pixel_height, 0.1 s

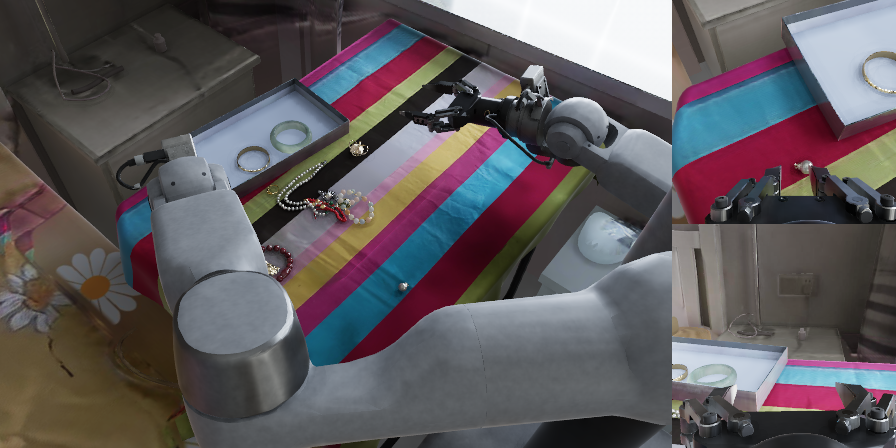R 147 728 869, -82 24 52, 53 0 85, 88. L -231 796 641, -18 82 54, 94 -2 33, 24. Camera 841, 0 79 62, 100 0 0

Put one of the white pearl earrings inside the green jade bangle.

L207216040497482498501
